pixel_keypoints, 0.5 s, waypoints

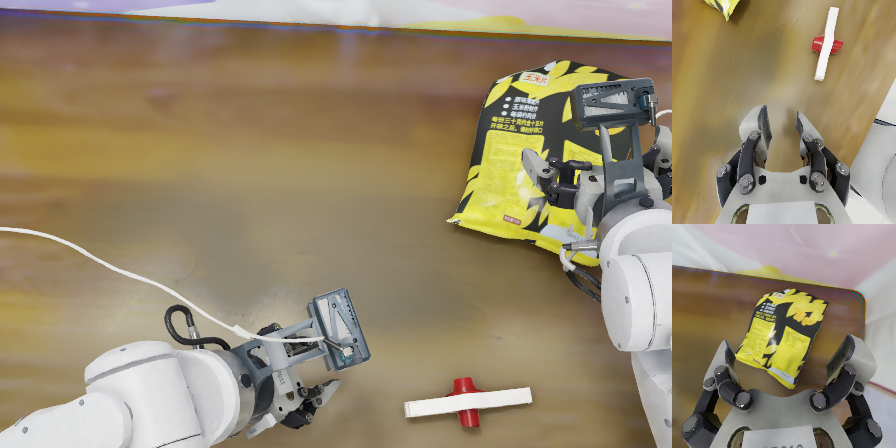R 253 -78 977, -7 -58 81, 100 -9 2, 126. L -12 141 971, 59 -4 81, 36 91 -22, 35. Camera 1055, 0 -30 -96

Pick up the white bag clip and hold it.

L522771510586815509579740513
